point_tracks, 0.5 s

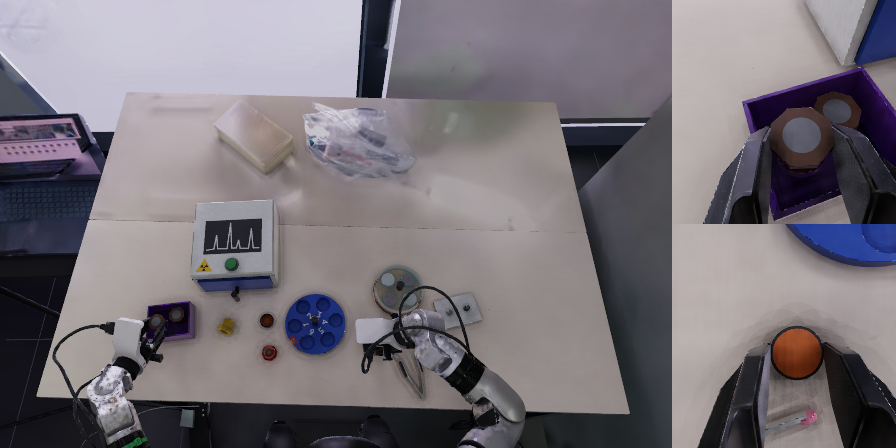R 74 253 951, -51 39 77, -2 -90 44, 29. L -374 206 930, 15 -54 83, 98 16 -8, 31. Camera 985, 0 -43 -90
0: (406.6, 331.9, 0.858)
1: (371.6, 354.9, 0.940)
2: (370.4, 331.6, 0.961)
10: (124.7, 369.9, 0.831)
11: (167.7, 325.3, 0.928)
12: (144.6, 321.0, 0.932)

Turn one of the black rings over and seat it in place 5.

0: (419.1, 331.8, 0.846)
1: (372.7, 346.5, 0.920)
2: (372.2, 336.7, 0.929)
10: (119.0, 371.3, 0.804)
11: (169.7, 326.8, 0.899)
12: (139.7, 320.6, 0.907)
